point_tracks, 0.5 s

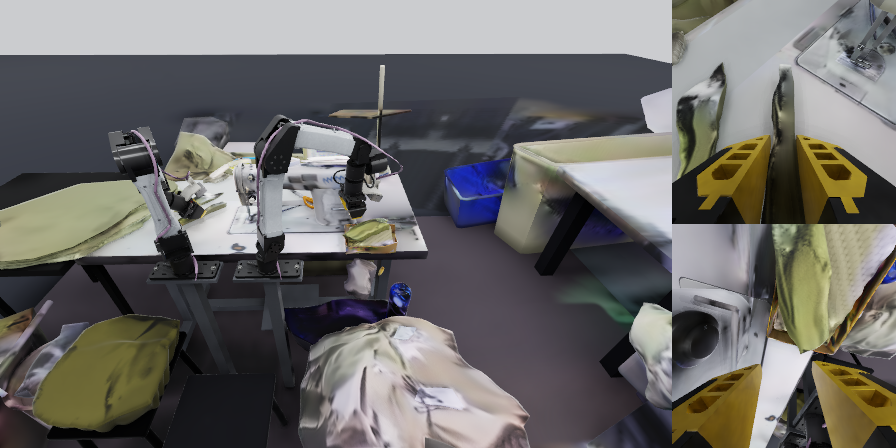R 49 -41 1024, -6 74 67, 35 64 -68, 50. L -515 -51 1166, 46 22 86, 70 50 -51, 25. Camera 712, 0 -79 -61
0: (354.0, 182.0, 0.943)
1: (346.7, 205.6, 1.047)
2: (354.6, 218.4, 1.000)
10: (172.2, 201.5, 1.064)
11: (204.1, 213.4, 1.155)
12: (198.5, 207.8, 1.178)

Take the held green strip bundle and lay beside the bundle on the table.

0: (366.4, 183.7, 0.948)
1: (358.3, 207.4, 1.052)
2: (368.0, 219.6, 1.005)
10: (170.1, 199.5, 1.091)
11: (202.0, 208.5, 1.184)
12: (196.8, 204.8, 1.204)
